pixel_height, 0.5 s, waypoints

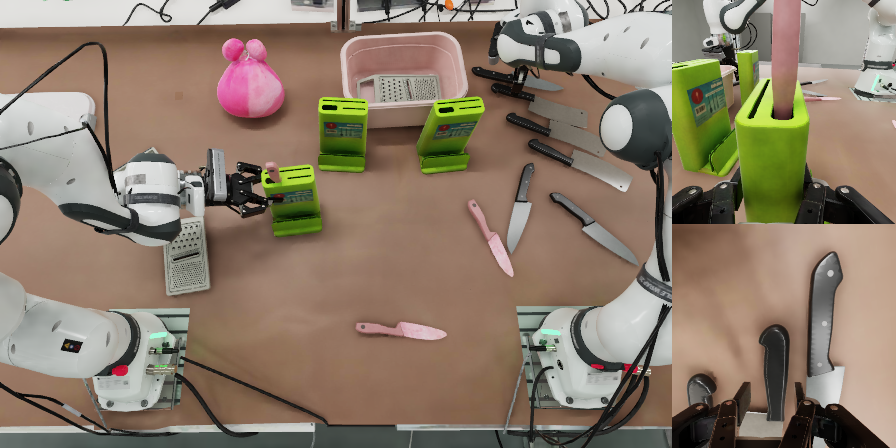R 524 990 764, 20 98 -6, 30 0 95, 44. L -153 901 392, 93 34 15, 16 0 -99, 49. Camera 1035, -1 95 32, 100 1 0

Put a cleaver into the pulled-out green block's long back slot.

R521082062499501499499 L277190134500500500460
